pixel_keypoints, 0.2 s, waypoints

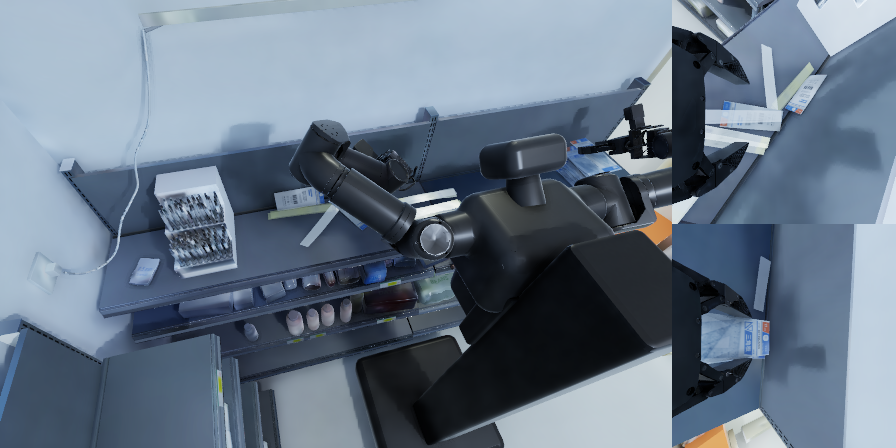R 975 -294 1326, -19 -12 97, 95 -26 16, 76. L 77 -100 1207, -39 28 88, 62 -62 47, 103. Camera 1027, 0 -60 -80

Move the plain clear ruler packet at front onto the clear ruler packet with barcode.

R780382500741390501758384499 L536449539530451537509483534
